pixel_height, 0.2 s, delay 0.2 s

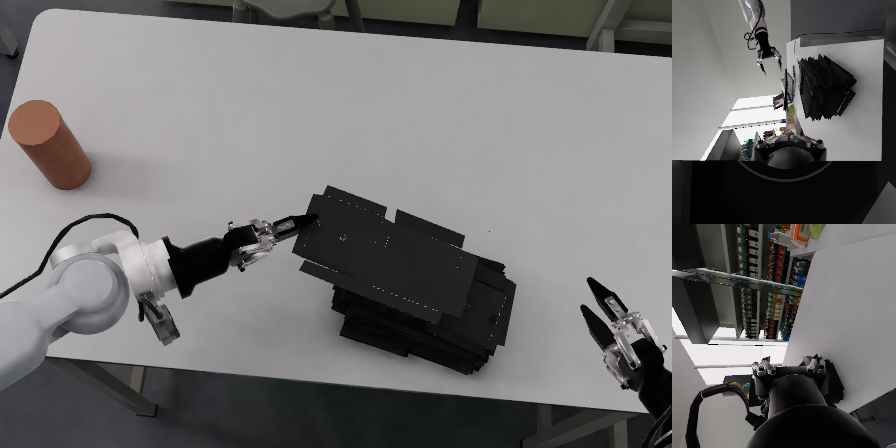R 306 923 265, -44 21 88, 17 97 -15, 78. L -30 936 374, 90 9 42, -13 99 5, 1. Camera 1117, 0 93 36, 100 0 0

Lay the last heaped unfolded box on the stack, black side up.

R589297194500500500501 L351239165499500501499
